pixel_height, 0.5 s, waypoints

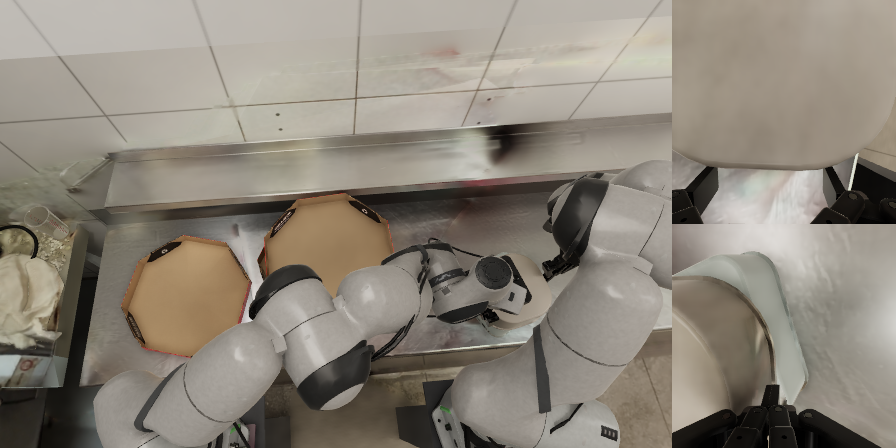R 584 1111 342, -24 93 -26, 92 31 25, 0. L 382 1109 274, 22 97 7, 32 -1 -95, 86. Camera 1213, -1 91 42, 100 1 0

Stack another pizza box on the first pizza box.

R554267170498502507499 L470296177501501499501
